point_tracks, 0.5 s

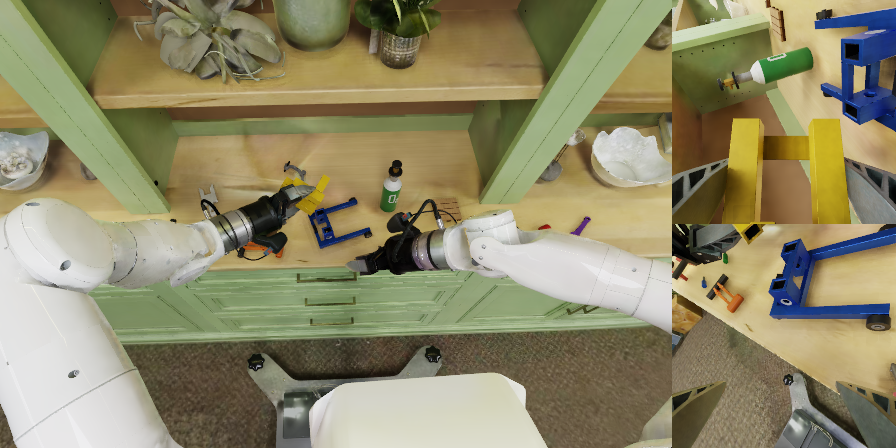R 64 85 812, -67 16 73, 70 -21 69, 87. L -70 -61 823, 76 -39 52, -38 39 84, 71. Camera 809, 0 -50 -87
0: (408.7, 257.0, 0.724)
1: (348.6, 269.2, 0.775)
2: (379.5, 255.8, 0.848)
10: (258.7, 217.3, 0.760)
11: (299.0, 205.7, 0.861)
12: (311.3, 187.2, 0.785)

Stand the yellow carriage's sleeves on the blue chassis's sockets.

10: (260.7, 214.6, 0.758)
11: (304.4, 200.7, 0.841)
12: (314.5, 197.6, 0.799)
